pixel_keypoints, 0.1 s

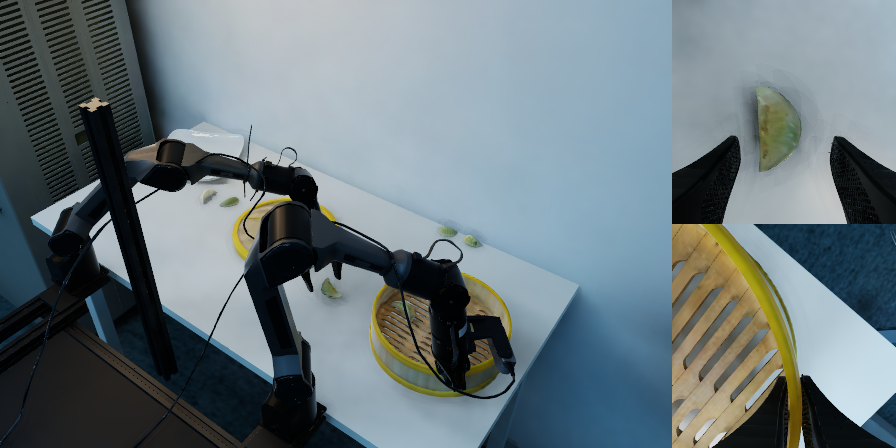R 200 262 1057, 16 76 63, 5 63 -78, 8. L -27 119 1327, 21 89 39, -87 35 -33, 60. Camera 978, 0 -77 -63

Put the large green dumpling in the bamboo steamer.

R613659500614720497616734503 L479526506475610505509586507
